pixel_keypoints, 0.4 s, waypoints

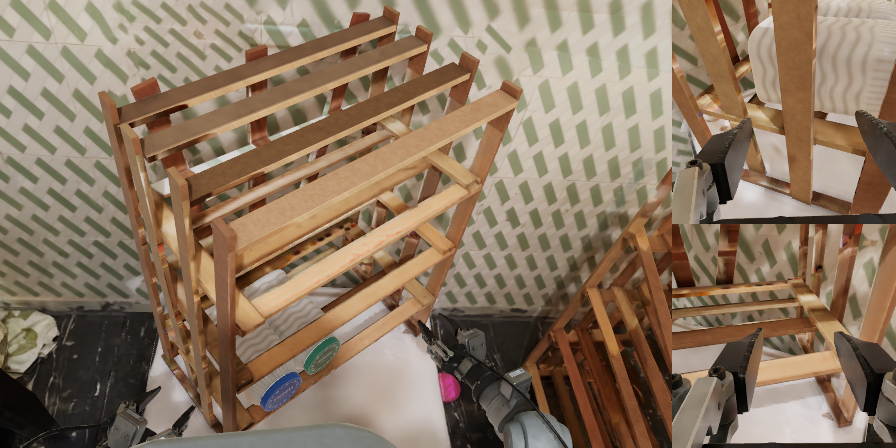R 190 193 1097, -43 -52 74, 90 -25 35, 48. L -275 300 938, 37 -34 86, 89 39 -23, 66. Camera 1171, 11 -67 -74

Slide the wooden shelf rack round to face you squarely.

R650648608601605598623591597 L323860518395833505362783517
